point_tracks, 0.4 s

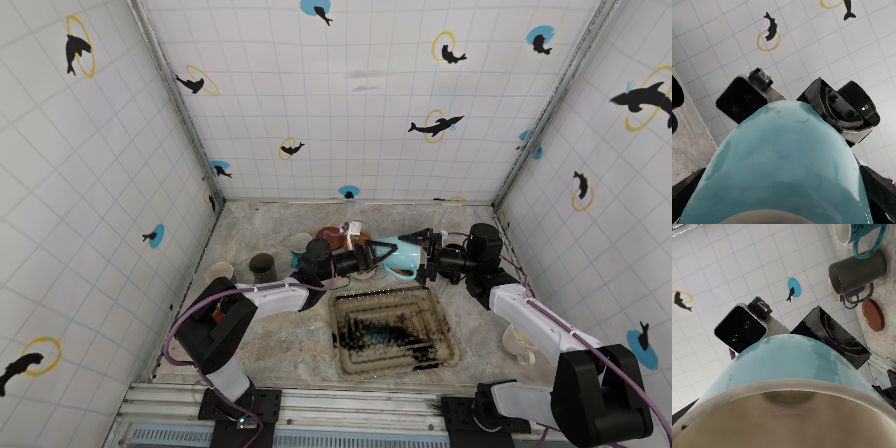R 165 71 720, -95 -13 27, 1 89 46, 81. L 134 69 720, 97 -24 6, -1 -29 -96, 78. Camera 864, -1 -66 -75
0: (452.4, 260.4, 0.688)
1: (403.6, 234.9, 0.697)
2: (399.7, 268.9, 0.744)
10: (343.3, 263.6, 0.712)
11: (393.0, 247.5, 0.673)
12: (386.4, 255.2, 0.766)

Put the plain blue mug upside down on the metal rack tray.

0: (452.4, 260.4, 0.688)
1: (404.1, 232.5, 0.692)
2: (399.3, 271.2, 0.746)
10: (343.8, 264.7, 0.714)
11: (392.1, 251.2, 0.693)
12: (388.3, 255.6, 0.748)
